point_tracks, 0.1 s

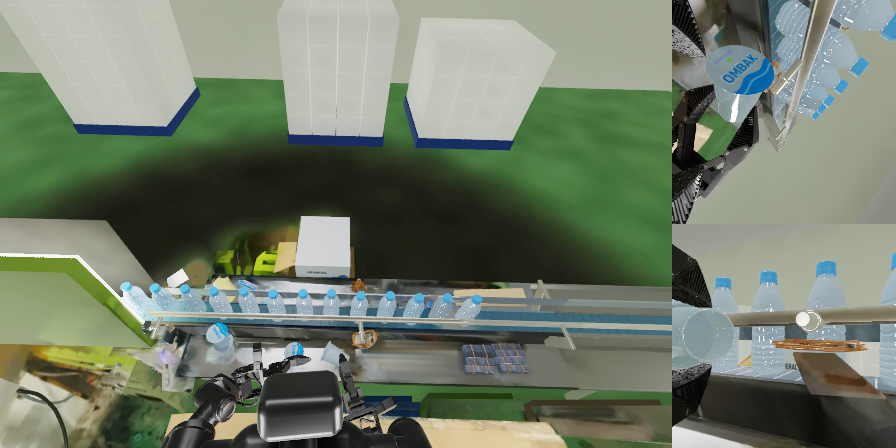R 14 476 1088, -31 -70 65, -1 68 73, 53. L -63 493 1051, 97 -14 20, 22 16 -96, 92. Camera 1270, 2 -68 -74
0: (351.5, 393.2, 1.010)
1: (340.2, 353.8, 1.061)
2: (339.8, 361.3, 1.114)
10: (282.6, 375.2, 1.027)
11: (320.3, 377.6, 0.997)
12: (315.2, 357.7, 1.105)

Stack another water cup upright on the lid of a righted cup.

0: (351.9, 392.6, 1.010)
1: (340.8, 354.2, 1.067)
2: (340.4, 359.7, 1.107)
10: (285.5, 382.0, 1.025)
11: (321.5, 372.1, 1.002)
12: (316.5, 362.7, 1.109)
